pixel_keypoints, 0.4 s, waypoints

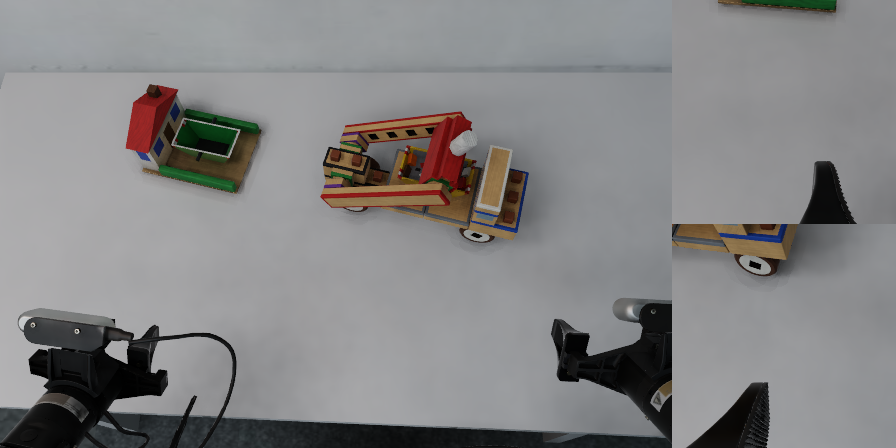R 301 121 675, -8 -32 95, 99 6 10, 99. L -239 127 702, 16 -41 90, 98 14 -11, 46. Camera 849, -6 -41 -91

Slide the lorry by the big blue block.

R835782504722681506831658487 L240767500325671500267656501
